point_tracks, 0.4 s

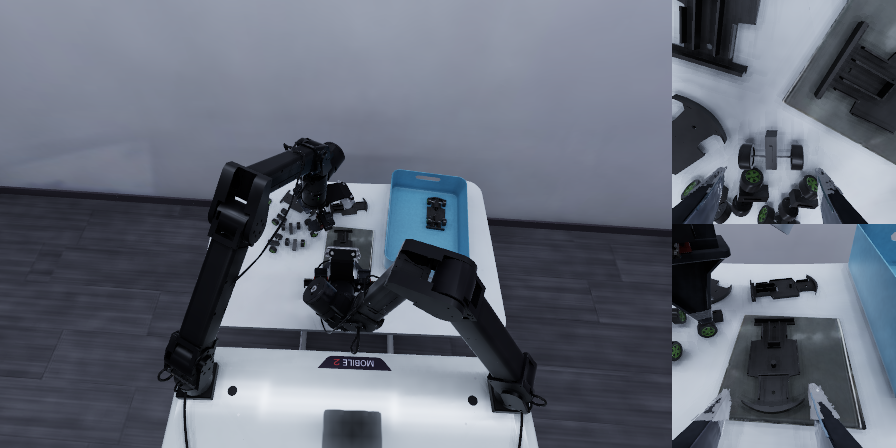R 15 97 1004, 3 -54 84, 100 4 -1, 56. L -61 -9 1067, -7 56 83, 41 77 -49, 59. Camera 938, 1 -54 -84
0: (341.1, 297.4, 0.903)
1: (326.5, 263.1, 1.004)
2: (357.3, 264.2, 1.004)
10: (313.7, 191.8, 0.967)
11: (318.5, 232.2, 1.048)
12: (307.1, 208.9, 1.086)

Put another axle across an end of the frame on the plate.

0: (342.4, 298.8, 0.919)
1: (327.8, 265.0, 1.021)
2: (358.0, 265.9, 1.020)
10: (312.3, 196.7, 0.985)
11: (316.5, 236.8, 1.063)
12: (305.1, 214.2, 1.103)
